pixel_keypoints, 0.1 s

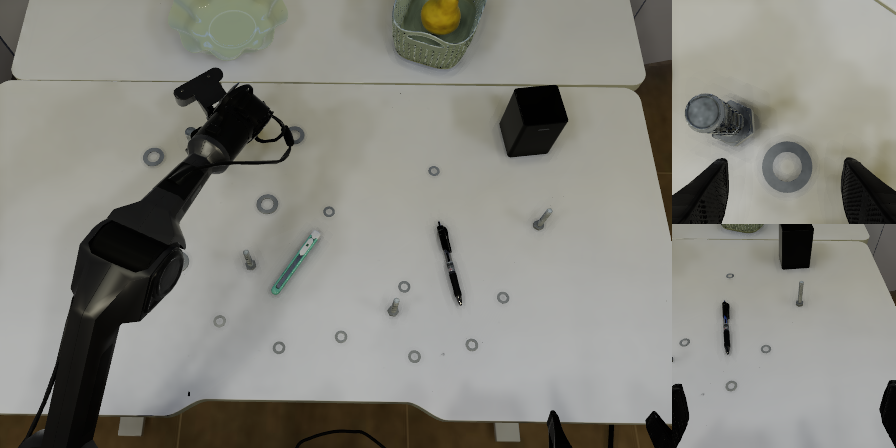R 292 219 661, 2 -60 80, 100 1 -2, 100. L -191 -147 1022, -30 1 95, 79 -55 26, 57. Camera 942, 0 -40 -92

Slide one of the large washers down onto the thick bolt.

L399357511407357509372389510
